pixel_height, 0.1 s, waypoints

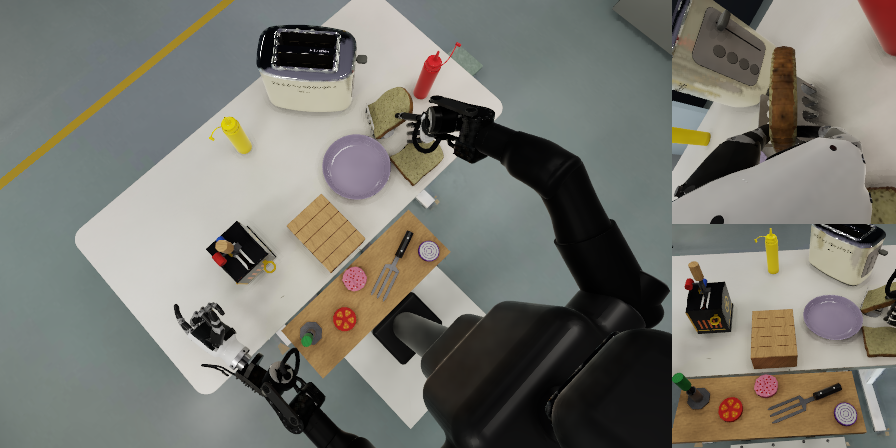R 173 881 465, -67 50 55, 68 71 18, 14, tips -21 120 183, -23 159 202, -34 117 152, -55 123 145, -76 129 139. L -322 779 -52, -24 -68 69, -90 42 10, 97, tips 17 102 166, 17 227 176, 30 145 130, 52 150 125, 74 154 119. Camera 953, 0 98 18, 100 0 0

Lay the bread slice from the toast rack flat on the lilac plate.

R399116074500500500499
